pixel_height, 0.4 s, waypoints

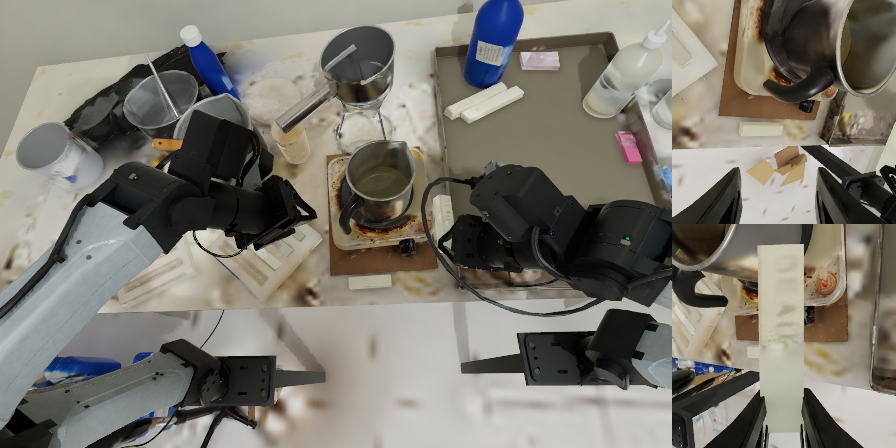R 102 542 184, -46 83 32, 87 49 -1, 22. L -128 507 221, 45 87 21, 83 -50 25, 45. Camera 727, -13 92 38, 99 14 0

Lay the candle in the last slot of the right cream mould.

R414239218502506517487 L318209256508519483501
